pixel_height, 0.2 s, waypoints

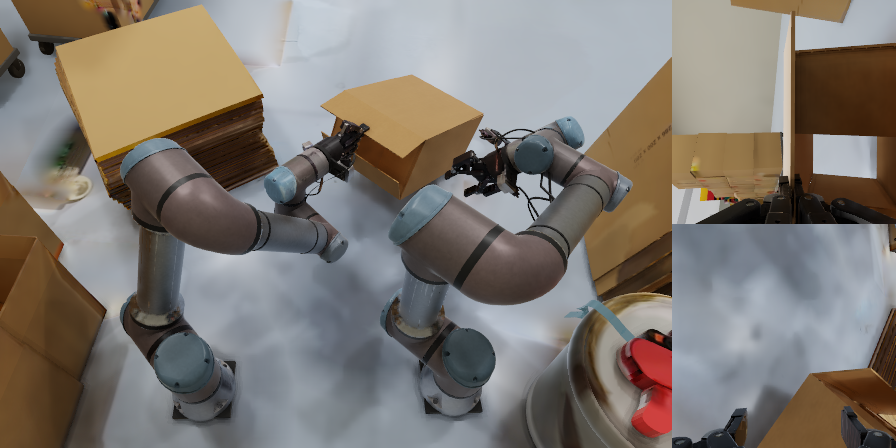R 326 964 794, -62 77 16, -74 -64 19, 76. L 80 880 907, 66 11 74, -8 99 -8, 4. Camera 1211, 1 82 57, 100 -1 0

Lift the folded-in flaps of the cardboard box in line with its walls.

R456182247500500500501 L359138314501500499496
